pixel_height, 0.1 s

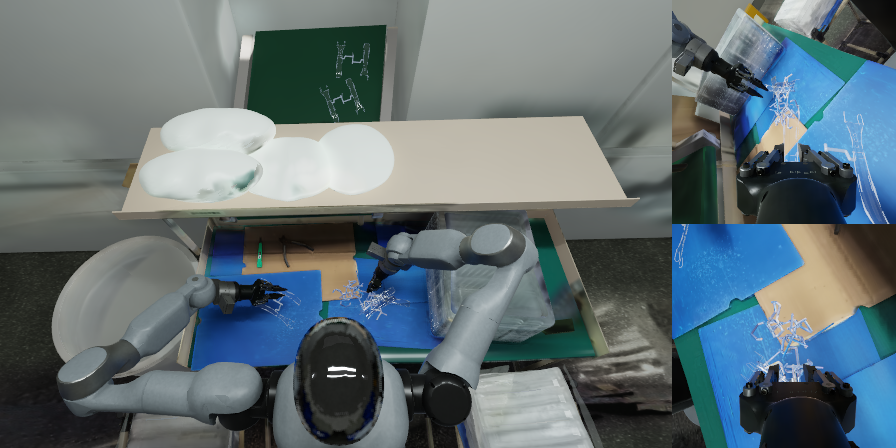R 102 1276 497, -28 96 -4, 40 15 90, 36. L -209 1204 451, 79 57 20, -35 71 -61, 21. Camera 1368, -2 85 52, 100 2 0

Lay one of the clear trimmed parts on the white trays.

R375285101507469492501 L277293153474482500479
